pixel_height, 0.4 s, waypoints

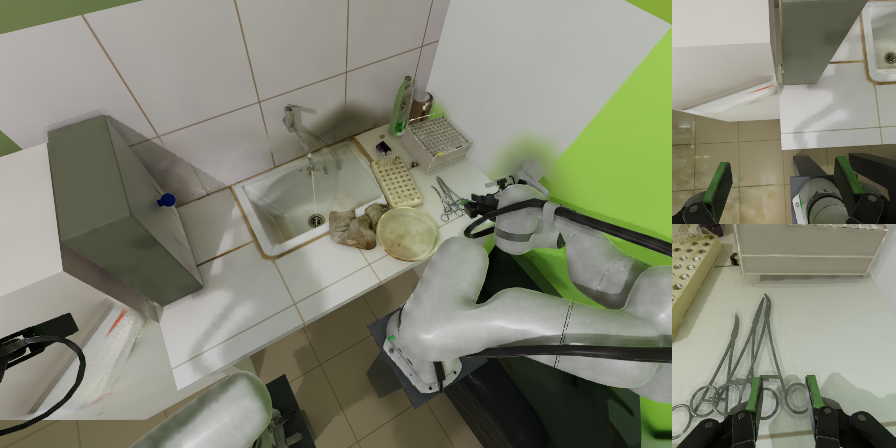R 459 931 651, -36 58 73, 90 0 44, 41. L -418 474 94, -24 86 44, 88 0 48, 91. Camera 961, 0 86 51, 100 0 0

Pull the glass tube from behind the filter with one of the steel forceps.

R465194026500500500507 L035340487500500500501
